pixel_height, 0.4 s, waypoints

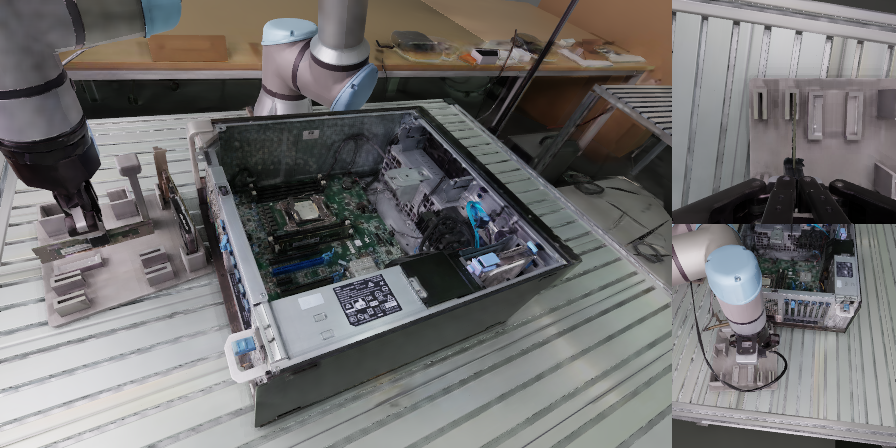R -249 394 298, 0 100 0, -54 0 84, 2. Camera 491, 13 72 68, 98 -18 0

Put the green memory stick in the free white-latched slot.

R142158219501504499498
